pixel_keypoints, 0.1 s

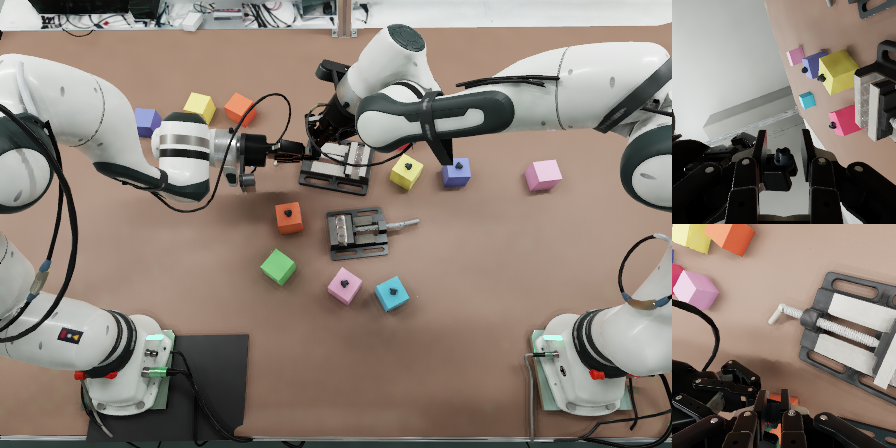R -44 -193 970, -47 34 82, 88 5 48, 15. L -49 -166 973, 99 3 16, -16 5 99, 31. Camera 1035, -1 -36 -93

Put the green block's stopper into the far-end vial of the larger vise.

R506336500475377500488380500 L428390500477398496480392504
